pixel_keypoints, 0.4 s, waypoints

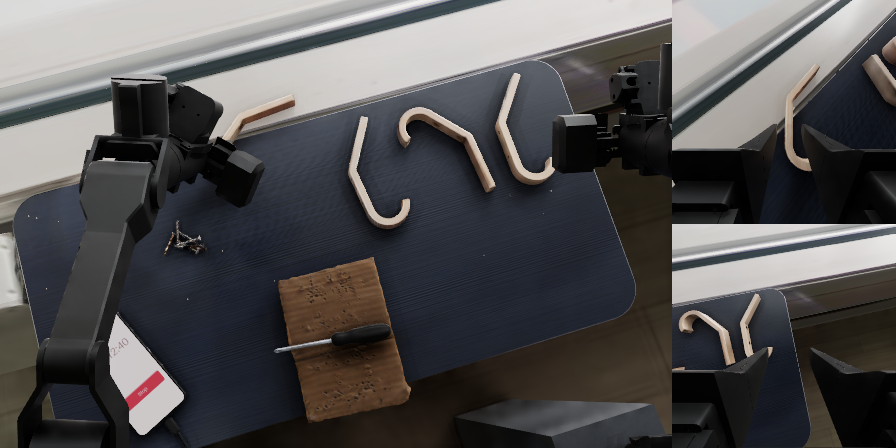R 331 -108 822, -3 -23 97, 100 -6 1, 46. L -159 -111 908, 30 -31 90, 87 48 -12, 28. Camera 904, 0 -24 -97

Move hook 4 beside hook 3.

R823384500749368500799364500 L339415529401398525369371526
